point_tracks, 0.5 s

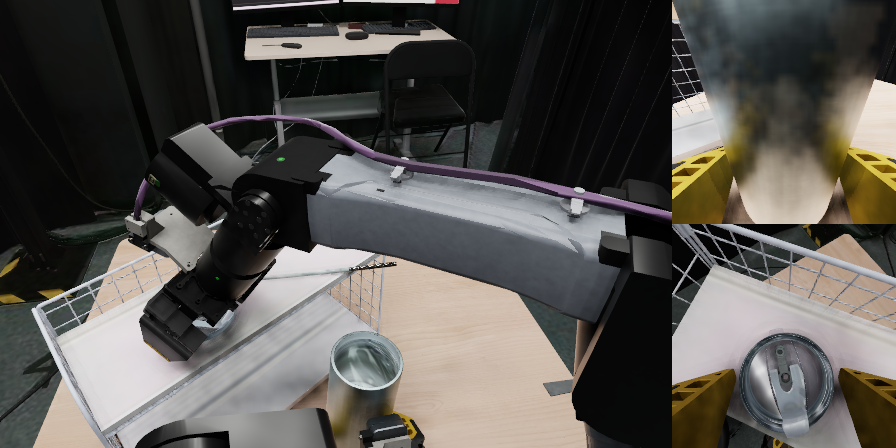R -159 95 488, -52 51 68, 41 -55 73, 93. L 31 270 566, -23 -56 80, 97 -8 22, 86. Camera 595, -1 -80 -60
0: (235.5, 258.3, 0.406)
1: (164.0, 342.7, 0.447)
2: (227.8, 275.0, 0.529)
10: (387.7, 527.1, 0.470)
11: (396.1, 418.5, 0.577)
12: (319.9, 433.1, 0.554)

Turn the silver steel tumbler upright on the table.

0: (235.4, 259.4, 0.406)
1: (164.1, 344.2, 0.447)
2: (227.5, 276.2, 0.529)
10: (393.3, 524.3, 0.465)
11: (392.8, 416.2, 0.568)
12: (334.6, 428.4, 0.554)
